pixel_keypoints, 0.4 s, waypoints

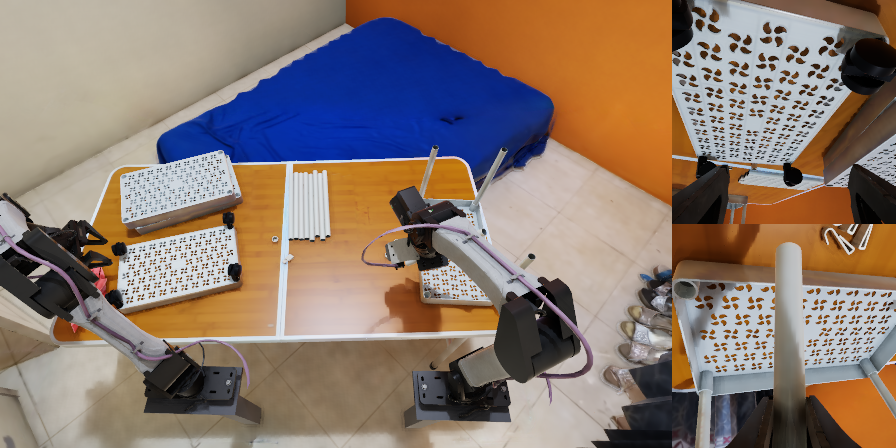R 230 69 885, 32 25 91, -15 -94 31, 15. L -572 69 908, 44 26 86, -47 -75 47, 61. Camera 947, -1 -53 -85

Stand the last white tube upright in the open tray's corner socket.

R602544479611569476607558474 L217525500267523500273561500
